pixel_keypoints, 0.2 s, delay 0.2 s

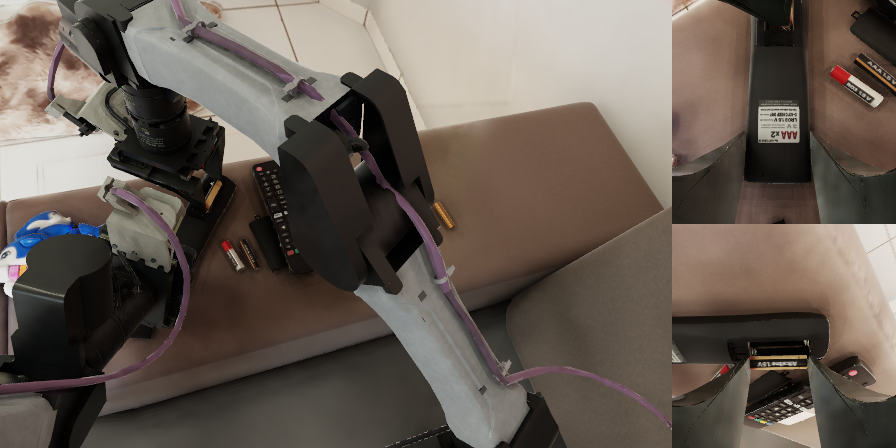R -170 -48 605, -15 44 88, 31 -83 47, 43. L -201 52 575, 19 -48 85, 94 34 -2, 46. Camera 578, 15 -45 -88

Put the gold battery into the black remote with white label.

R357358503359470507378422499 L277665502354577504316557503
